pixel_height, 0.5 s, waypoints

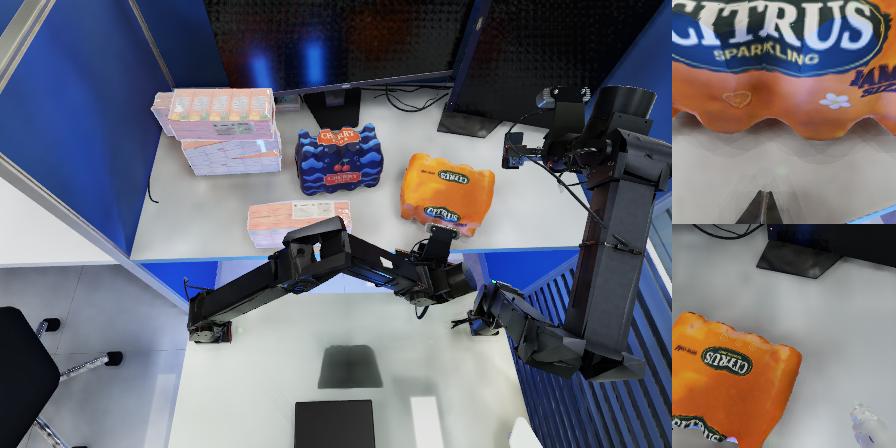R 368 517 438, -1 71 70, 100 0 3, 87. L 243 806 381, 22 46 86, 96 2 -26, 0. Camera 828, 1 88 47, 100 -1 0

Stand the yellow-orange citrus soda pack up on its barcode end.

R533148312500500500501 L430241028503497500500
